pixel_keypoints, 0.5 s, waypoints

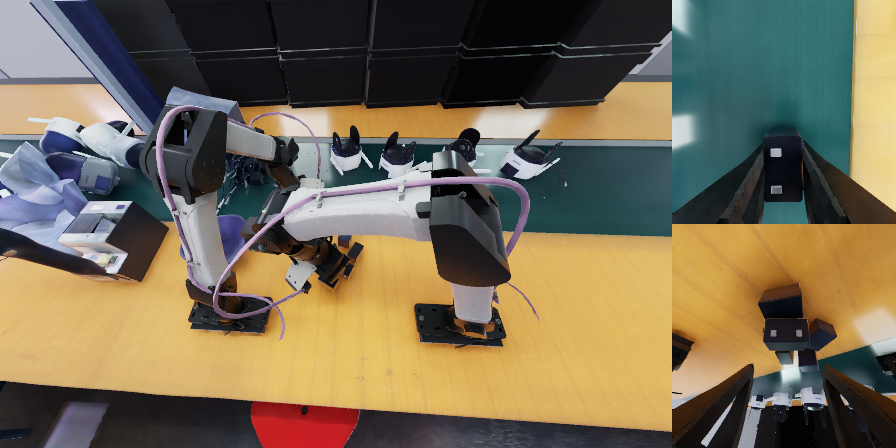R -13 89 524, 32 34 89, -71 -54 46, 68. L -99 -71 734, 41 52 75, -5 83 -55, 30. Camera 594, -3 -55 -84

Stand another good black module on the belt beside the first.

R478548564510579552485545552 L448423449469473445471448464
